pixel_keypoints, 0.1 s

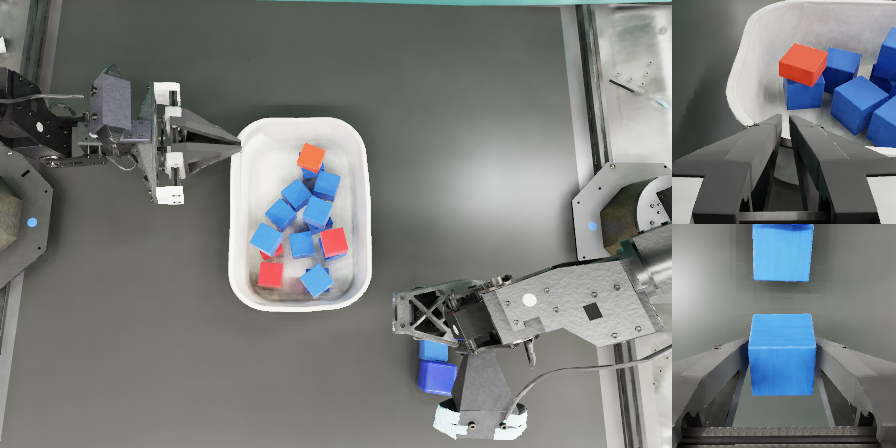R 136 116 606, -5 21 98, -100 -3 -5, 29. L -142 -106 632, 96 -4 28, 10 97 -21, 0. Camera 677, 4 -21 -98

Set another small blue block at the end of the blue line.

R635636525621639520592637522 L299383506396397509395377509
